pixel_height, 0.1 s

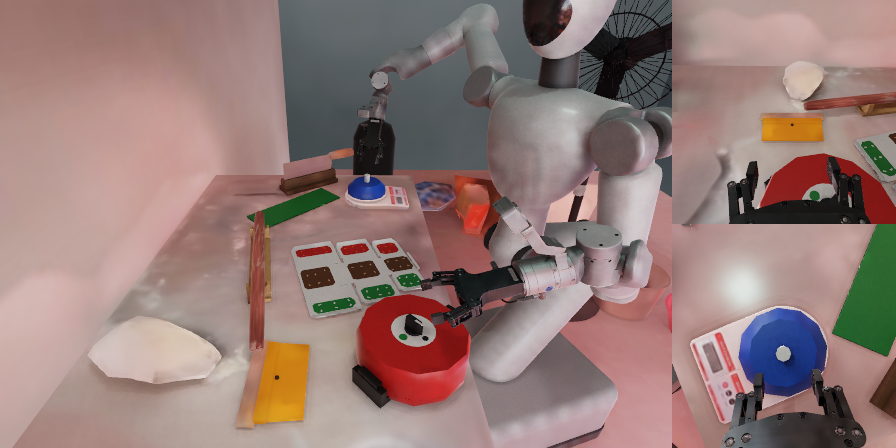R 112 501 1308, -17 88 -44, -93 0 36, 49. L 156 434 494, -95 30 -3, -4 -4 100, 70. Camera 646, 0 51 86, 100 1 0

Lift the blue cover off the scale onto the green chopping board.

R369162134500500500501
